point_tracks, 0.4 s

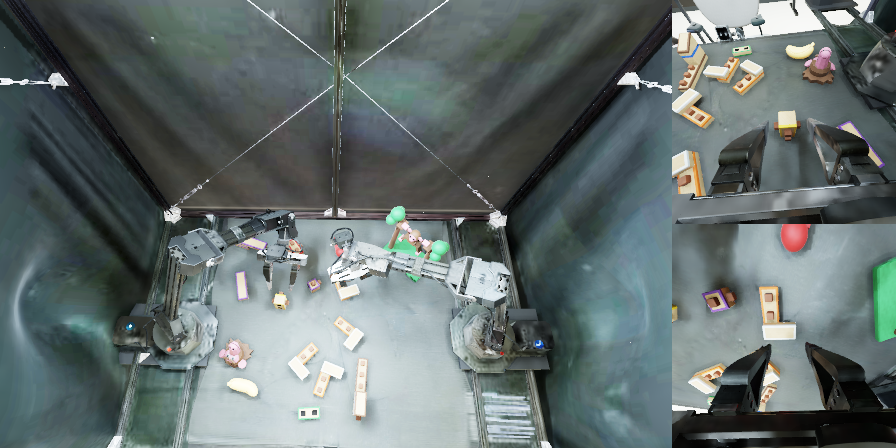R 52 176 1193, -1 45 89, 94 -31 16, 45. L -172 195 1178, -11 99 9, -99 -12 6, 51. Camera 1241, 2 -45 -89
0: (354.7, 266.9, 1.086)
1: (343.0, 283.8, 1.188)
2: (362.5, 276.9, 1.198)
10: (284.2, 249.0, 1.168)
11: (269.0, 285.9, 1.180)
12: (291.6, 288.8, 1.176)

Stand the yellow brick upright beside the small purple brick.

0: (354.7, 266.8, 1.086)
1: (342.8, 283.9, 1.188)
2: (362.7, 276.8, 1.199)
10: (284.2, 250.6, 1.172)
11: (268.3, 287.3, 1.181)
12: (291.0, 290.5, 1.178)
